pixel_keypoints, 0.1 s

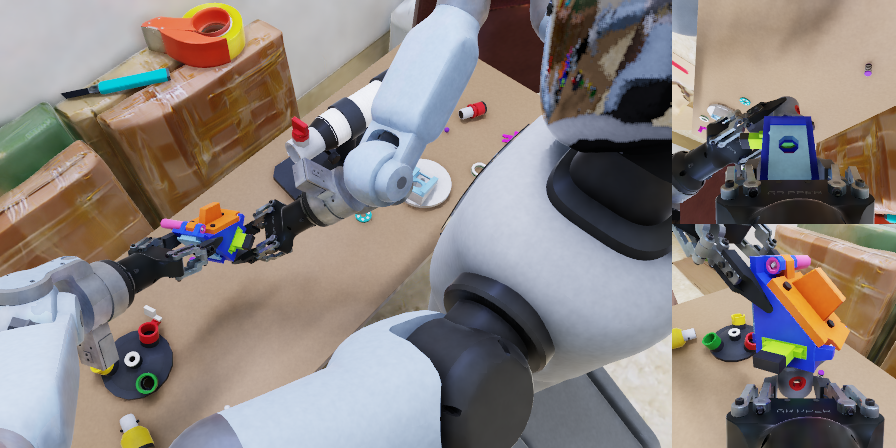R -170 45 919, -78 41 48, -14 -85 50, 40. L -207 21 836, 43 -32 85, -90 -13 41, 60. Camera 1415, 0 -51 -86

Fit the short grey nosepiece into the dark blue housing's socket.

R450493489397544499397528477 L313565501358519492378525512
